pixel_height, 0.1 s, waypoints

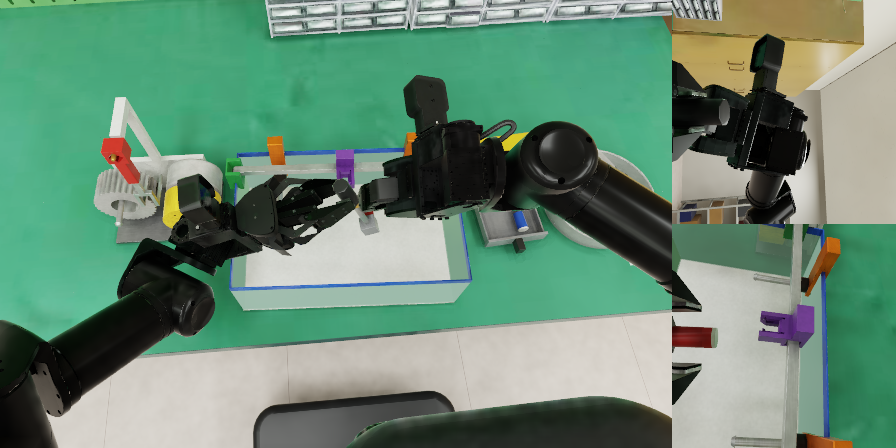R 61 663 338, -39 89 23, 92 37 15, 40. L 8 577 305, 94 -31 18, 19 1 -98, 20. Camera 862, 0 91 42, 100 0 0

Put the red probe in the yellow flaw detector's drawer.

R372207189498497498501 L343197286500500500480
